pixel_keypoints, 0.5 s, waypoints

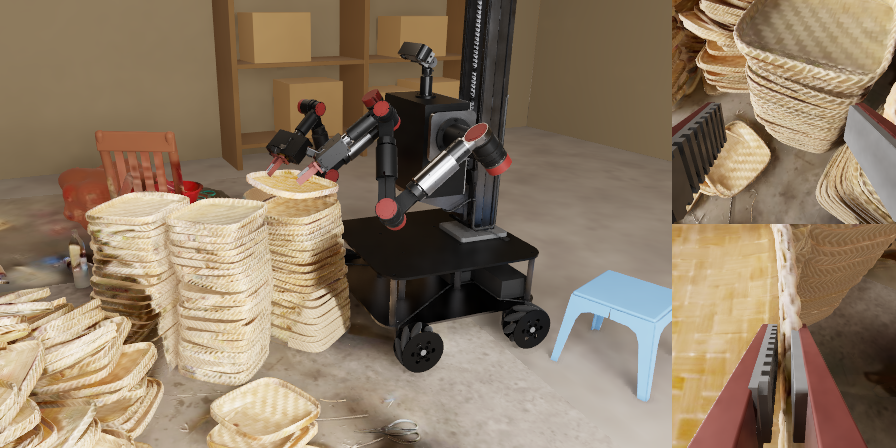R -225 -176 1998, -56 78 -27, -73 -31 62, 6. L -97 -131 1671, -77 63 15, -4 -28 96, 57. Camera 1088, 0 -94 -34

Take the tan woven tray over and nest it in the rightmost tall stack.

R447400515434446519432445516 L508400447474438452474449443
